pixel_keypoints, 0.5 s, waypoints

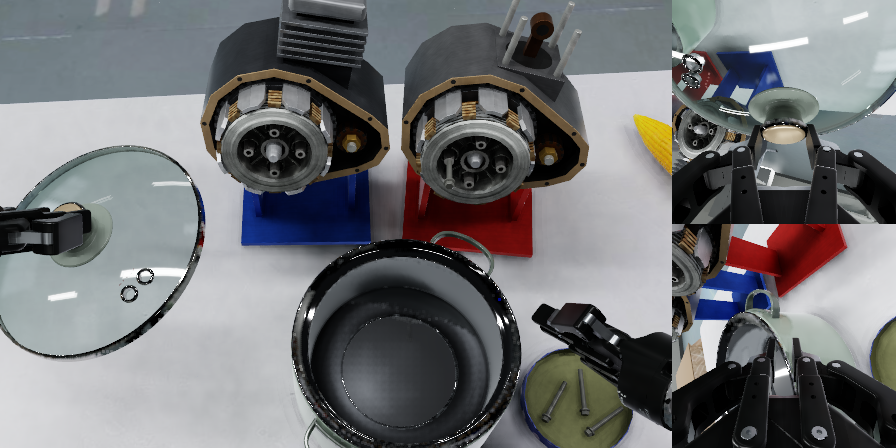R 220 99 796, -51 -28 81, 57 60 56, 17. L -256 -3 724, 36 -12 93, -93 -7 35, 45. Camera 902, 0 -46 -89

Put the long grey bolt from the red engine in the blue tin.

R805707500700600487708629487 L159567445268538436284543454
